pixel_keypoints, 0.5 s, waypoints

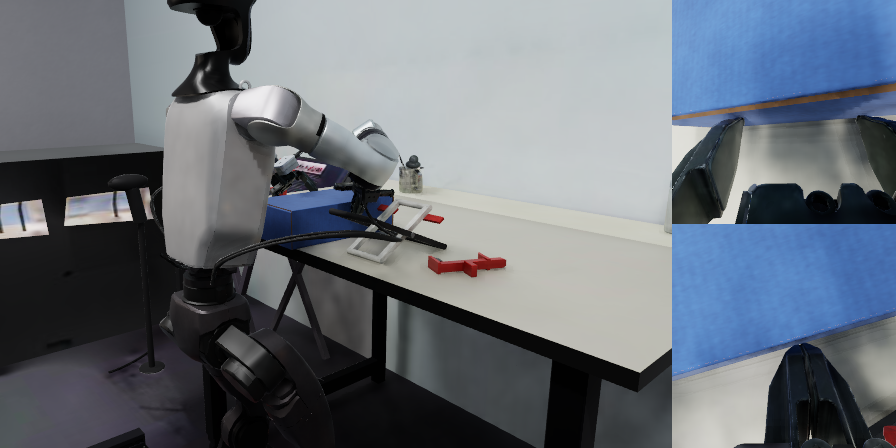R 42 -21 1240, -24 69 68, 92 -7 40, 0. L -71 -48 1373, 67 73 -8, -70 59 -41, 70. Camera 317, 0 -97 -23

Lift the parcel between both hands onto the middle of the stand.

R532422505511483505518482506 L439418496458489492488454493
